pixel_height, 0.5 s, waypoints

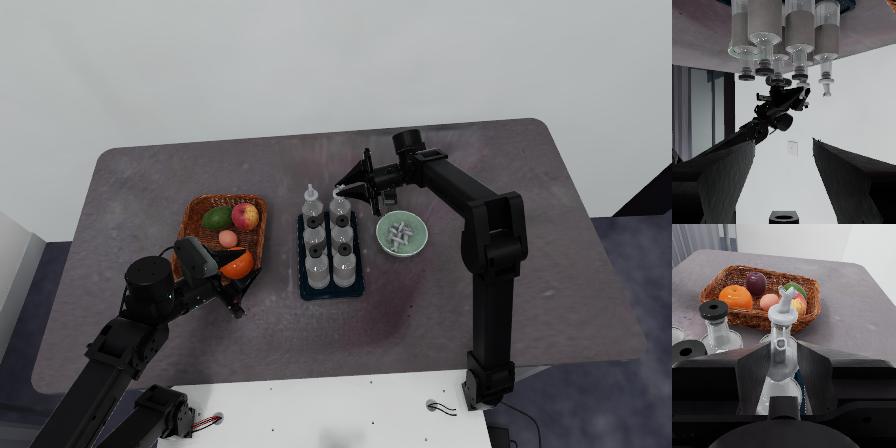R 1 747 543, -95 30 -7, -10 -8 99, 21. L -174 670 317, 69 34 64, -68 0 74, 50. Camera 920, -1 86 51, 100 1 0

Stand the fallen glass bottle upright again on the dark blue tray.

R354187183509504490501 L248263250500500500501
